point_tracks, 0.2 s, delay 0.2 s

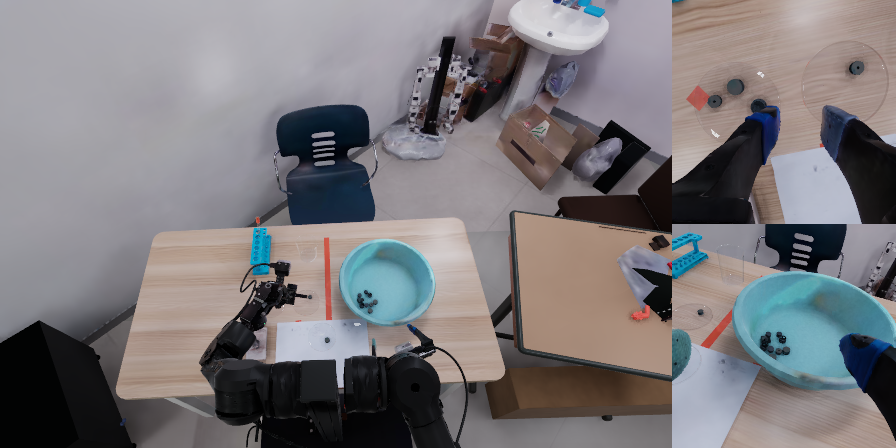R 149 292 1020, -31 -67 67, 93 -36 8, 94. L -160 221 1233, 11 17 98, 98 12 -13, 25. Camera 1238, -2 -56 -83
0: (411.9, 375.4, 0.939)
1: (372.1, 341.4, 1.016)
2: (411.4, 325.2, 1.025)
10: (276.9, 292.8, 1.115)
11: (293.3, 293.5, 1.230)
12: (279.8, 291.5, 1.236)

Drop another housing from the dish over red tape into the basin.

10: (269.3, 298.2, 1.154)
11: (283.4, 300.2, 1.270)
12: (269.8, 299.5, 1.272)
